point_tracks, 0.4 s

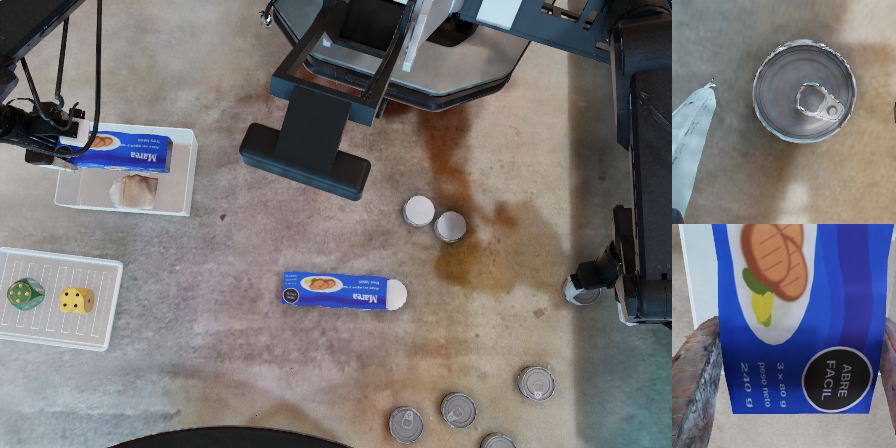R -491 -144 1047, 31 18 93, -6 98 -17, 68. L 495 121 1067, 6 49 87, -98 20 -4, 91. Camera 1144, 0 -17 -99
0: (20.4, 125.4, 0.934)
1: (77.4, 124.8, 1.054)
2: (70.8, 170.0, 1.039)
10: (619.0, 260.2, 0.963)
11: (567.1, 293.4, 1.064)
12: (623.1, 281.7, 1.069)

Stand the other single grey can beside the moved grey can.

0: (36.2, 131.6, 0.983)
1: (87.4, 140.4, 1.099)
2: (84.1, 163.8, 1.091)
10: (614.1, 261.3, 0.982)
11: (563.2, 293.8, 1.084)
12: (618.9, 282.2, 1.088)
